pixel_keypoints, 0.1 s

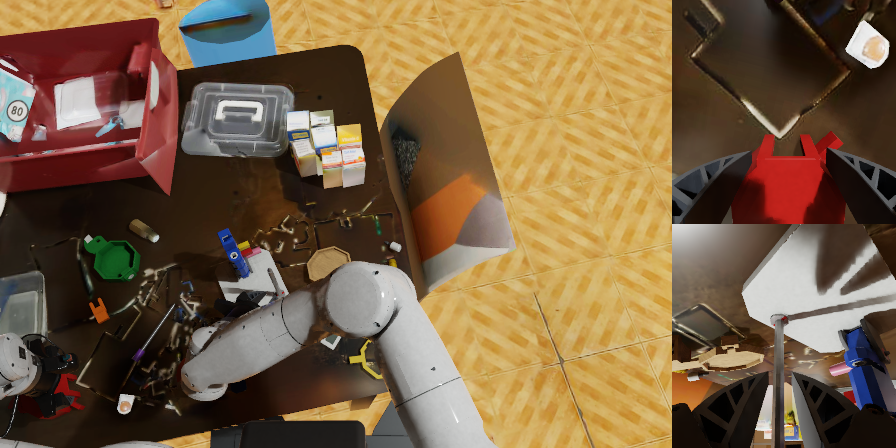R -140 148 1110, 26 -29 92, -93 -35 15, 20. L -554 326 1104, 2 38 92, 38 85 -36, 69. Camera 1194, -1 -38 -92

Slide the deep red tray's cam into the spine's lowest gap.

R408647500440611500425603500 L201728503236766504228709502
